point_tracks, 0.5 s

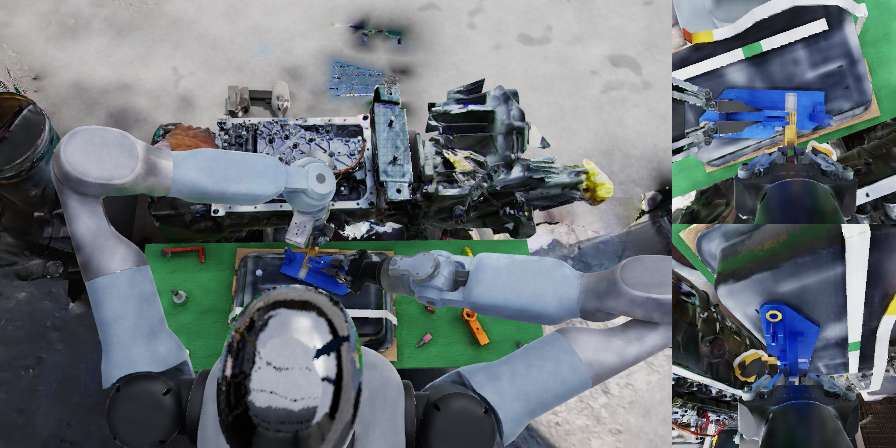R -25 98 1148, -72 -1 69, -36 86 -36, 12. L -51 47 1191, -1 40 92, -94 -32 13, 11. Camera 1726, 1 -38 -92
0: (365.7, 271.7, 1.065)
1: (327.5, 261.2, 1.154)
2: (322.2, 274.0, 1.142)
10: (312.2, 223.7, 1.081)
11: (307.7, 242.1, 1.193)
12: (320.1, 246.4, 1.189)

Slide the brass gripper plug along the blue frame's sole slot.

0: (365.4, 272.5, 1.065)
1: (326.2, 264.2, 1.151)
2: (322.9, 272.2, 1.144)
10: (310.1, 228.4, 1.077)
11: (307.9, 246.8, 1.189)
12: (316.0, 249.6, 1.186)
